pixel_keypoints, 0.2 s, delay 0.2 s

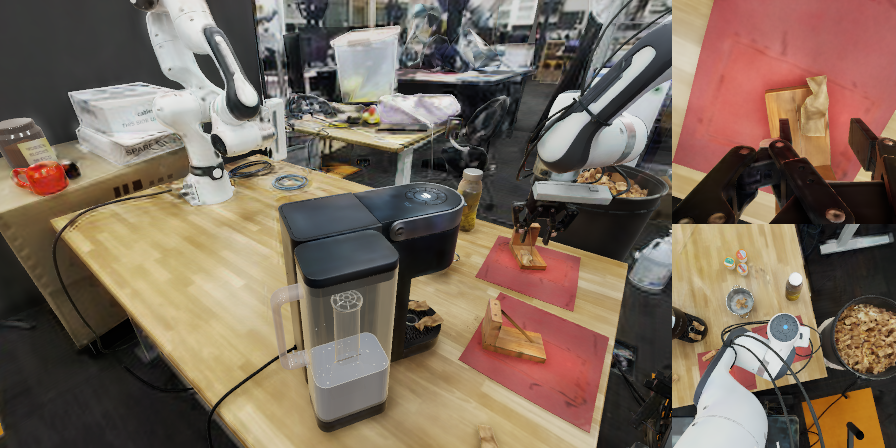R 493 37 828, 2 87 49, -97 -10 22, 48. Camera 542, -2 -87 -50

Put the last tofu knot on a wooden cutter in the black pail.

R706475520710541517677534523
